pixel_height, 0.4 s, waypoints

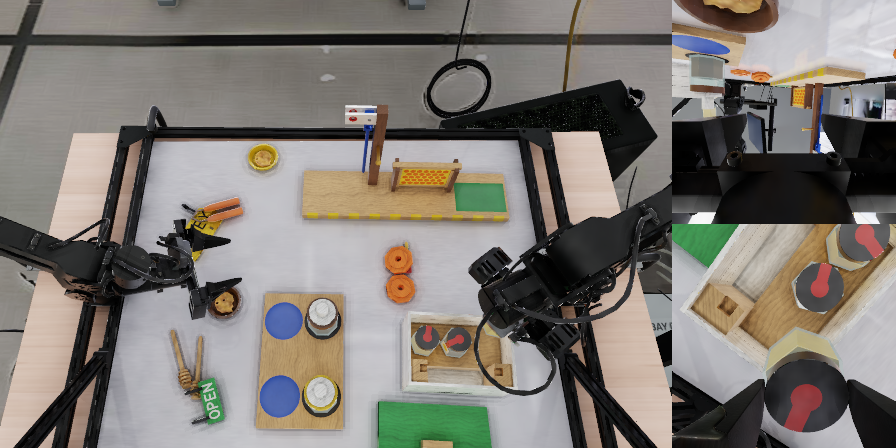R 284 816 221, -7 100 -4, -60 -1 80, 43. L -191 897 344, 90 31 31, -34 6 94, 80. Camera 1000, 1 90 43, 100 -1 0

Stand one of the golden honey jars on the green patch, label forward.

R509305202497500505490
